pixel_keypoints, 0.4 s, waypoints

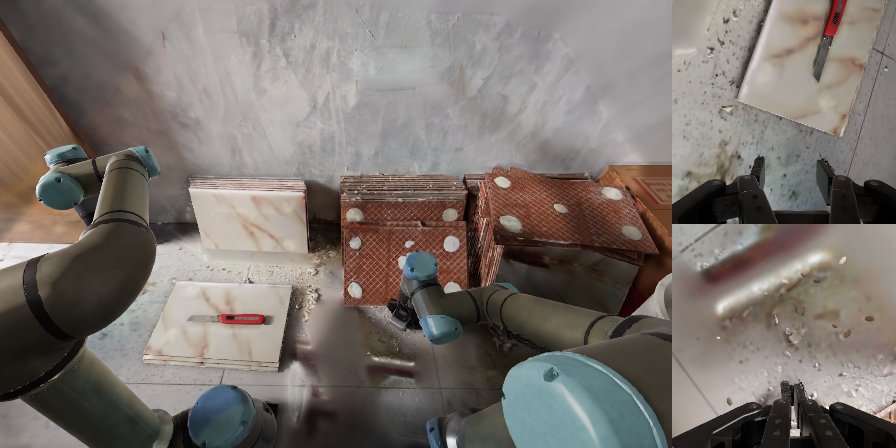R 207 303 943, 3 67 74, -81 -42 41, 6. L -597 101 890, 11 85 52, 25 48 -84, 49. Camera 930, -3 -67 -74

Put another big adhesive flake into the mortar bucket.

R575615481572647485566642481 L271500500288563504295544496
